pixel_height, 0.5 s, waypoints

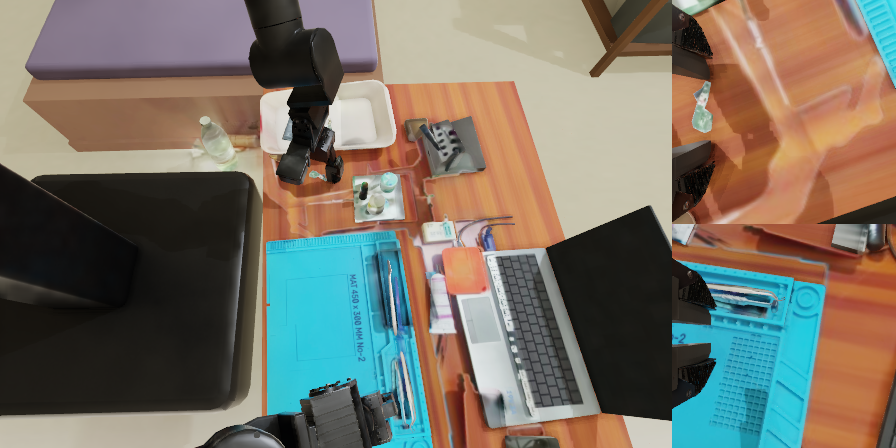R 55 616 -63, 23 97 1, -94 22 -25, 17. L -48 706 430, 0 100 0, -95 -1 30, 57. Camera 714, 0 92 39, 100 0 0

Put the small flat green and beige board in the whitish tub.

R354410115498492497501 L317176008501500500501
